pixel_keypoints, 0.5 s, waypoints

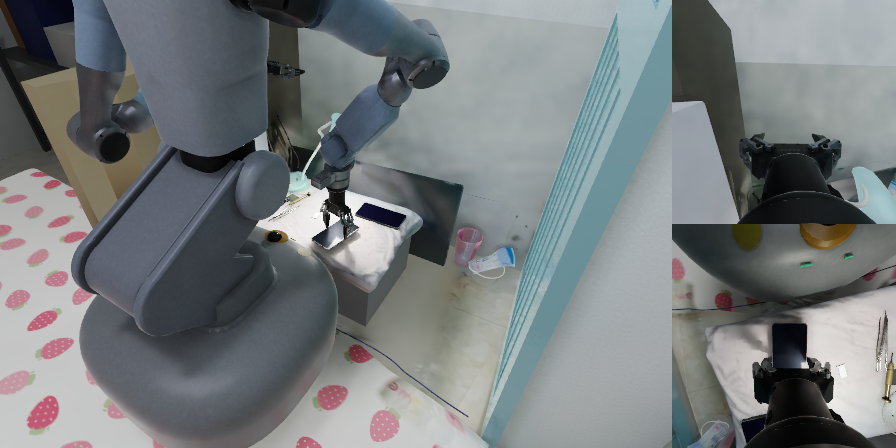R 1 29 1261, -1 79 61, -73 -42 54, 77. L -138 -505 1277, 63 -28 73, 76 42 -50, 104. Camera 905, 1 -78 -63

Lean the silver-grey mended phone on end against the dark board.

R513442497511502490501481495
